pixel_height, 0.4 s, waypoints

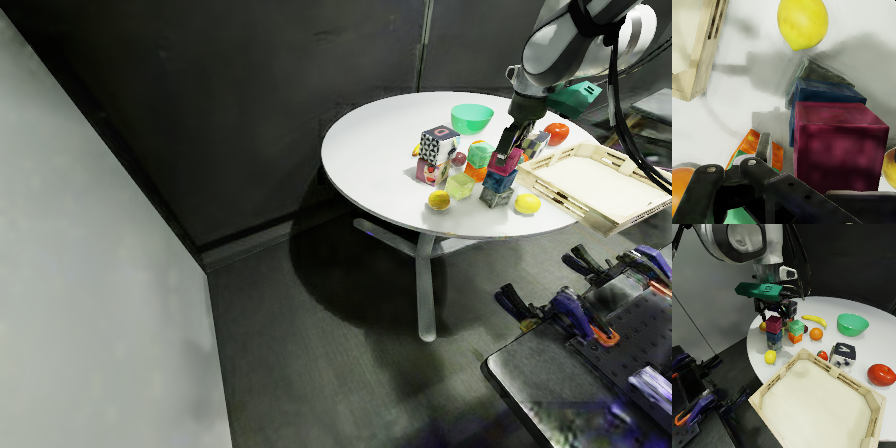R 411 409 604, 1 100 -1, -73 0 -68, 88. Camera 551, -6 71 70, 100 8 0

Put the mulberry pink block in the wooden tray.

R505160137501501502500
